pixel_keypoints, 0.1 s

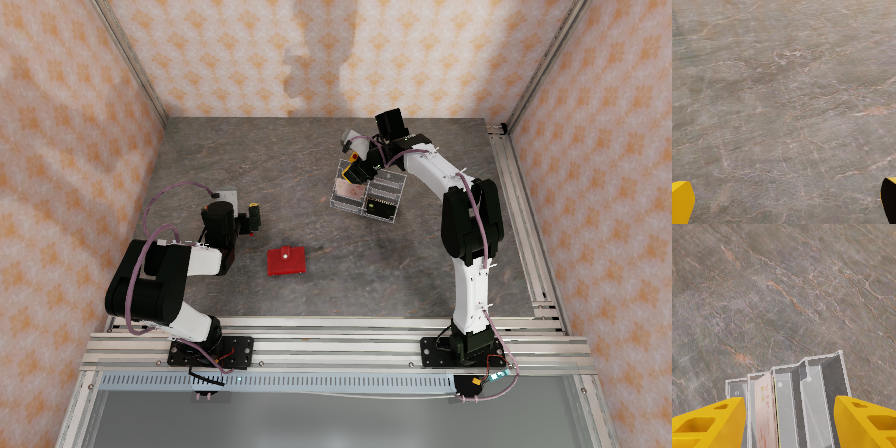R 38 -158 1018, -67 9 74, 38 -81 45, 46. L -285 -44 1026, -8 -54 84, 100 -5 6, 93. Camera 938, 0 -49 -87

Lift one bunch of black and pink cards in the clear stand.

R542402507505429505513407503 L392512500
